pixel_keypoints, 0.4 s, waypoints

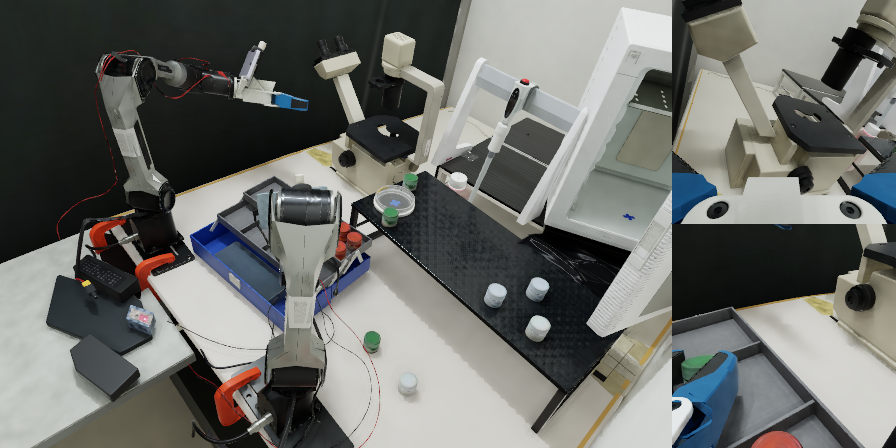R -118 -44 1135, -18 -50 84, 98 -10 15, 29. L -82 -324 1290, 96 5 28, 26 29 -92, 59. Camera 849, 7 -74 -67

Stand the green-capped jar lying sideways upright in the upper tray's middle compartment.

R456510501447471503455470499 L425312500472321497467319503
